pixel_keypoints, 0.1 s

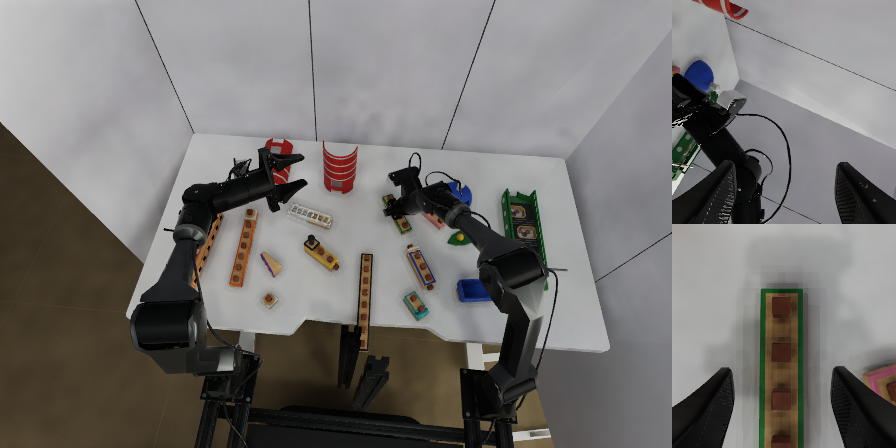R 178 -49 1106, -19 5 98, 92 -33 20, 54. L -80 -115 865, 85 -36 40, -6 -80 -60, 55. Camera 993, 1 -49 -87

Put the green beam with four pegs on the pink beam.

R578464506548477505575463506 L412447500461395498465445502
